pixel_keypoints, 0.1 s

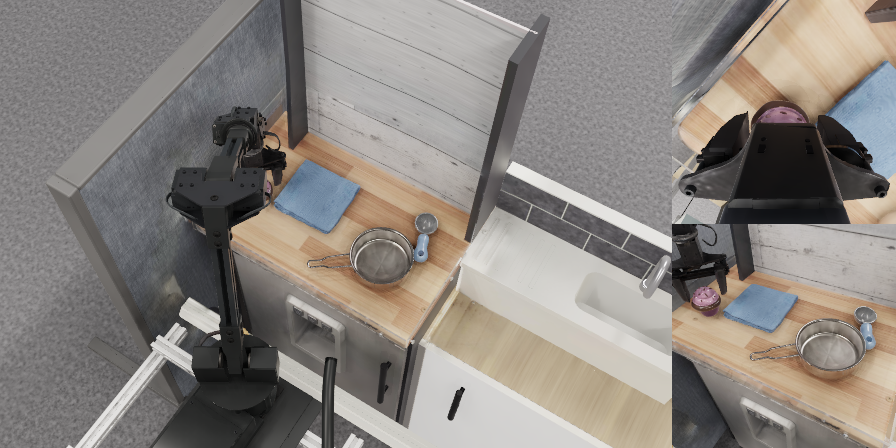R -126 -70 1285, 1 49 87, 97 -20 10, 56. Camera 1107, -1 -52 -86

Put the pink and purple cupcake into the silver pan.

R413373506398447504444434504
